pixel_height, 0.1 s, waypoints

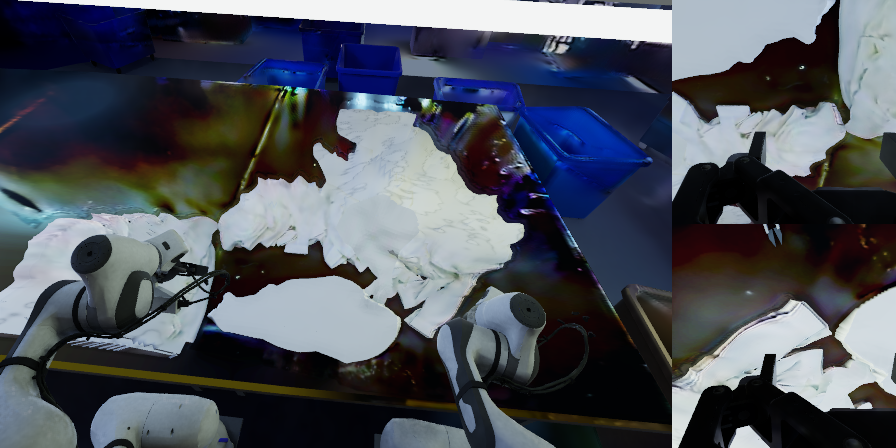R 382 863 373, -1 96 29, -99 3 -13, 89. L -386 735 481, 5 87 49, -99 0 11, 89. Camera 1148, 2 74 67, 100 -3 0

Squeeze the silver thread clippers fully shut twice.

R461347218489486497500
